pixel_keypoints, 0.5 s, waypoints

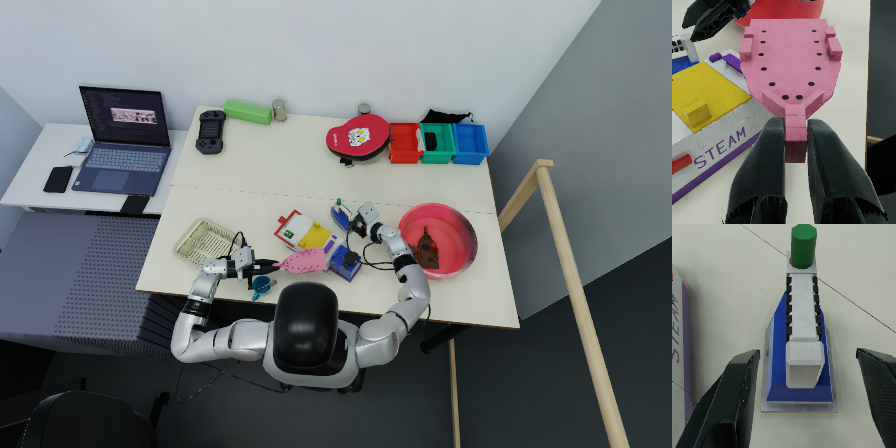R 62 -19 1142, -59 -35 73, 75 -58 32, 48. L -170 117 984, 94 -4 33, 20 86 -46, 9. Camera 1083, 2 -47 -88

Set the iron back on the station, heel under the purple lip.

R535506526505494525518480522 L396567500440567502439557498
